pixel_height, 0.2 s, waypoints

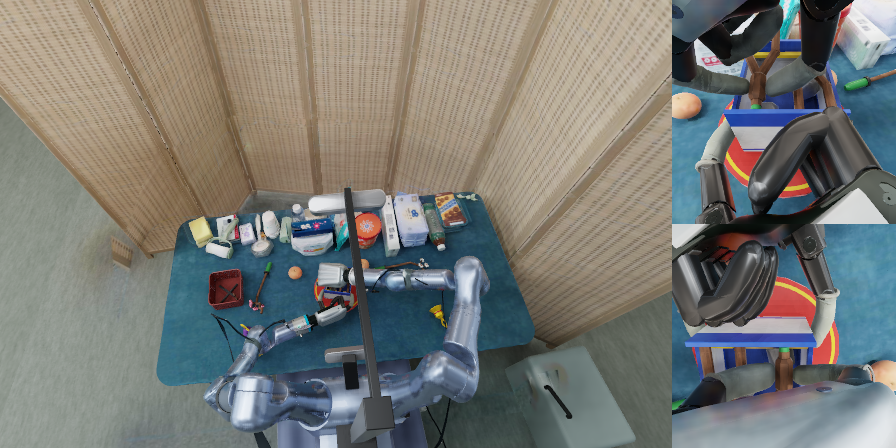R -35 1176 501, -1 100 -1, -99 -1 13, 12, tips -7 96 112, -23 114 142, -32 80 99, -43 85 79, -59 88 69. L -16 1207 482, 11 50 86, 99 1 -13, 94, tips 19 72 138, 29 156 143, 27 81 76, 46 85 70, 60 86 57. Camera 1324, -1 84 54, 100 2 0

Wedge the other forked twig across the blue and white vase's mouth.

R331288145498499500488t500500500i500501500l500500500 L337294116501501500456i500500500
